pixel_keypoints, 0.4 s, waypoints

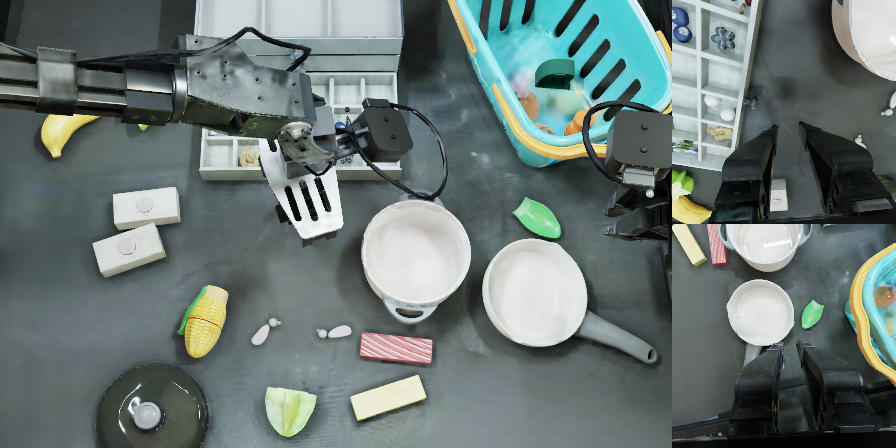R 265 -2 759, -46 25 85, 16 -92 36, 11. L -48 -20 865, -2 35 94, 33 89 -33, 19. Camera 850, 1 -36 -93

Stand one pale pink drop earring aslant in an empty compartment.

R873441500775516501776477499 L460429482462520485474473485
